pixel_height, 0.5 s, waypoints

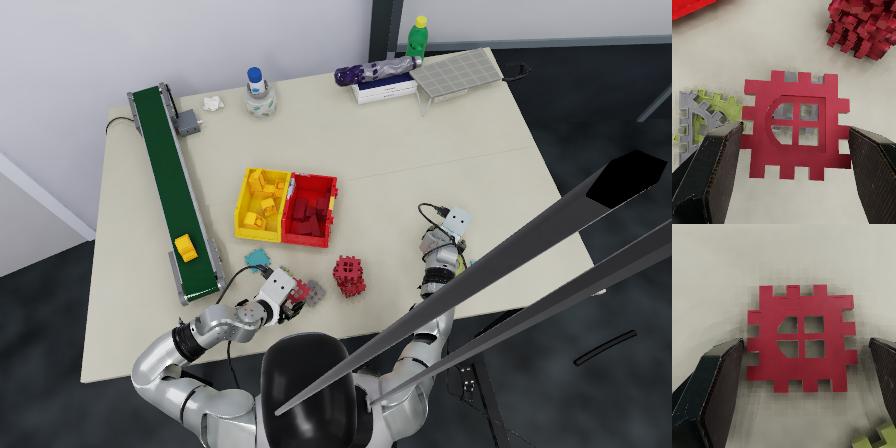R 266 991 447, 40 72 57, 82 0 -57, 62. L -105 920 278, 46 70 54, 76 0 -65, 52. Camera 1004, -1 90 44, 100 1 0

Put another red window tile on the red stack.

R448236011499498501501 L323273138497541501477
